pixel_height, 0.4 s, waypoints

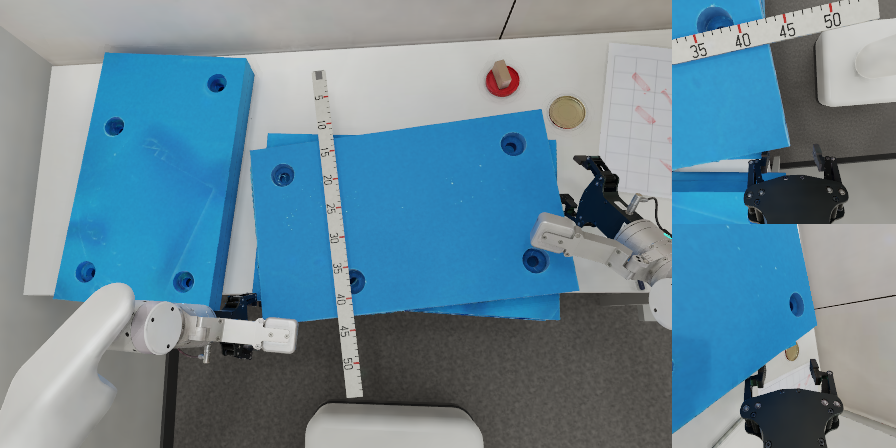R 294 746 206, -24 63 74, 16 -72 67, 63. L -220 773 -14, 27 96 -1, -5 0 -100, 62. Camera 894, -11 98 19, 99 11 0

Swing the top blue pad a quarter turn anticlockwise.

R566185144500496501499 L263331123499502497501
